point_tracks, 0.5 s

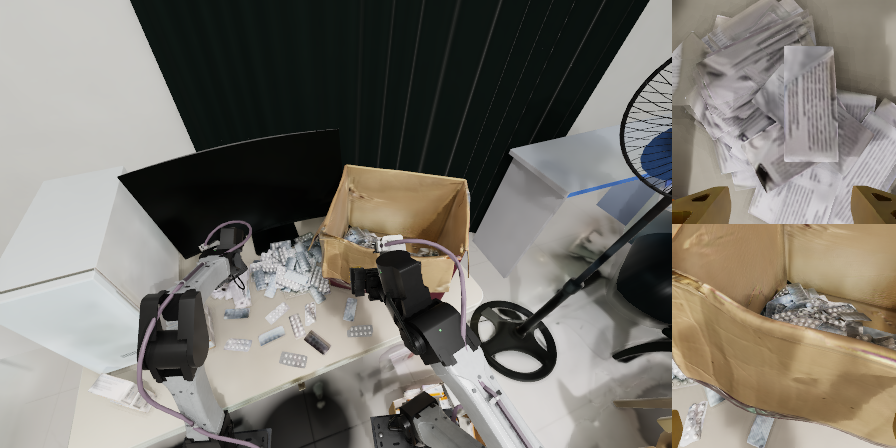R 102 101 656, -11 -26 96, 99 -9 9, 94. L -359 160 929, -44 29 85, 69 -50 53, 51. Camera 875, -2 -68 -73
0: (397.2, 294.9, 0.541)
1: (356.1, 271.1, 0.652)
2: (405.2, 266.0, 0.661)
10: (229.0, 268.0, 0.827)
11: (234.0, 267.5, 0.948)
12: (214.2, 280.5, 0.911)

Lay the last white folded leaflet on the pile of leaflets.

0: (397.2, 294.9, 0.541)
1: (356.1, 271.0, 0.651)
2: (405.2, 265.9, 0.661)
10: (231.2, 258.9, 0.812)
11: (238.1, 259.7, 0.934)
12: (218.3, 273.6, 0.898)
